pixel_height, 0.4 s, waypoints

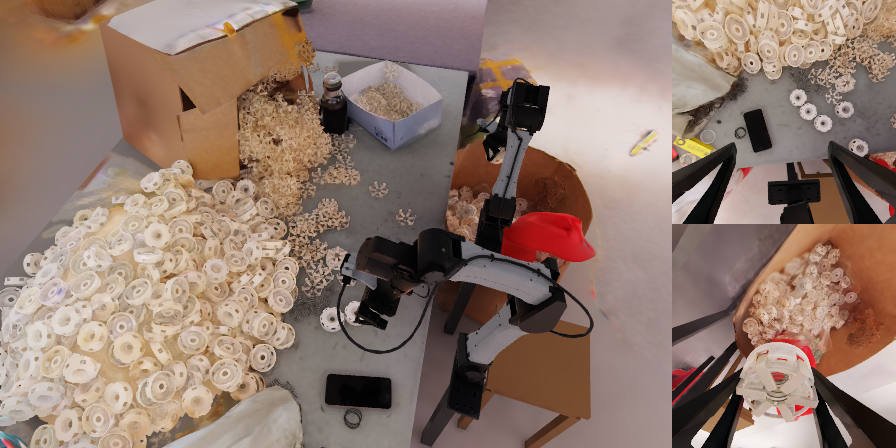R 584 1167 1242, 0 100 -2, 82 1 57, 65. L 66 864 477, -41 90 16, 34 -2 94, 98. Camera 1162, 0 79 62, 100 0 0

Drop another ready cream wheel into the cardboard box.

R496154000500500500520
